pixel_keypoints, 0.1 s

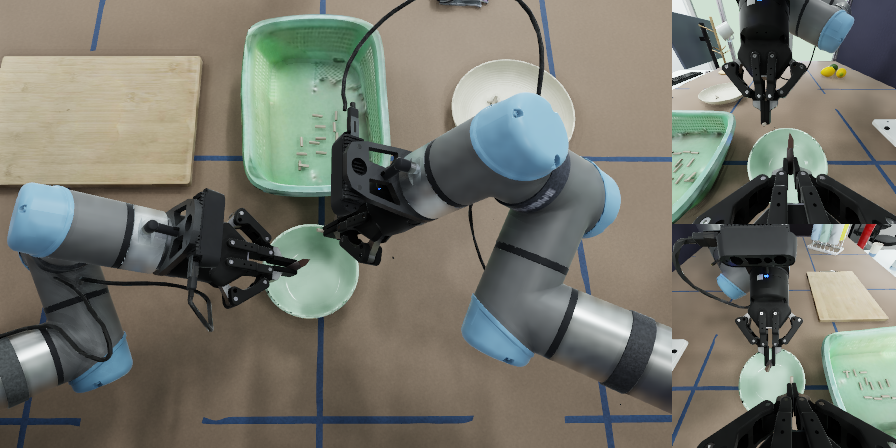R -3 9 720, -56 29 78, 1 -94 35, 4. L -67 59 743, 81 21 55, -1 94 -35, 11. Camera 796, 1 -35 -94

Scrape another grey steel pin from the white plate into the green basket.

R547348517500419525500400522 L368540499451575502451553497
